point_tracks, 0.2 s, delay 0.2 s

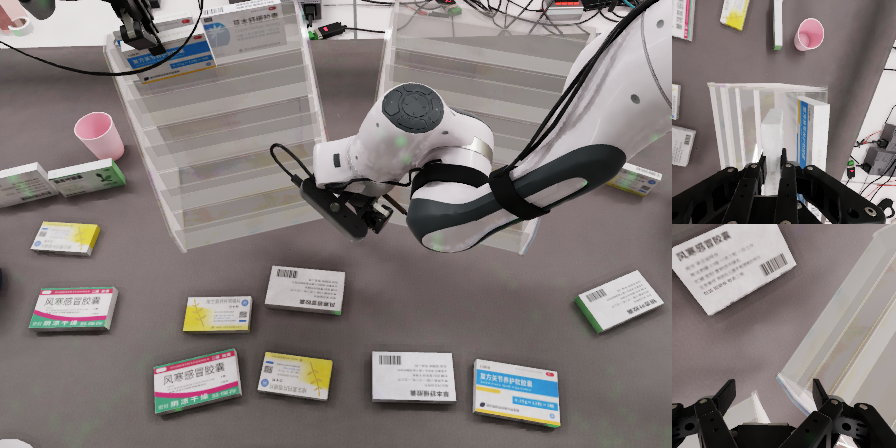R 11 -26 873, -23 31 92, -75 -66 4, 88. L -267 -269 706, 10 33 94, -25 -90 35, 19. Camera 799, -4 -52 -86
0: (359.9, 184.5, 0.762)
1: (364.2, 229.4, 0.871)
2: (319.6, 190.6, 0.875)
10: (111.4, -24.5, 0.593)
11: (153.5, 32.1, 0.712)
12: (156.7, 52.2, 0.699)

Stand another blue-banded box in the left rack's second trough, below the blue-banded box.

0: (360.0, 184.5, 0.762)
1: (364.3, 229.5, 0.871)
2: (319.6, 190.5, 0.875)
10: (103.3, -21.2, 0.587)
11: (145.6, 33.6, 0.707)
12: (148.6, 54.2, 0.695)
